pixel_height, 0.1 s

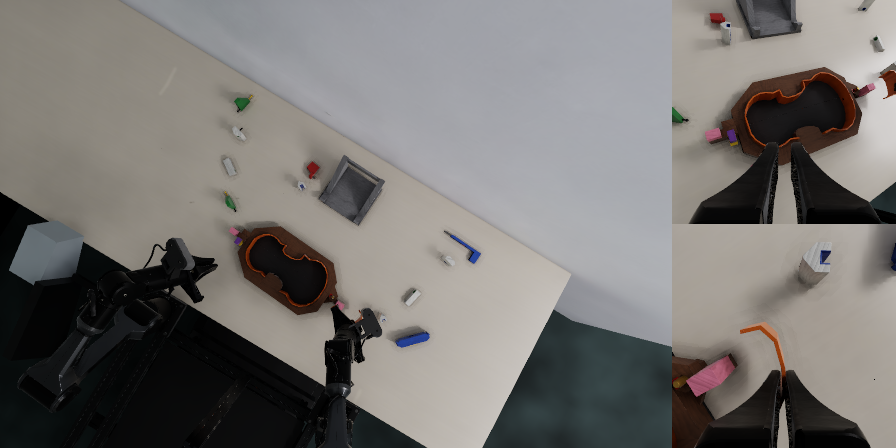R 37 1238 -191, 16 98 10, 45 2 -89, 4. L -320 1062 -13, 66 73 21, 54 -25 -80, 11. Camera 1314, -1 100 8, 100 1 0

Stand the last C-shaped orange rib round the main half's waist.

R345321095495475500496 L210265252500500500499
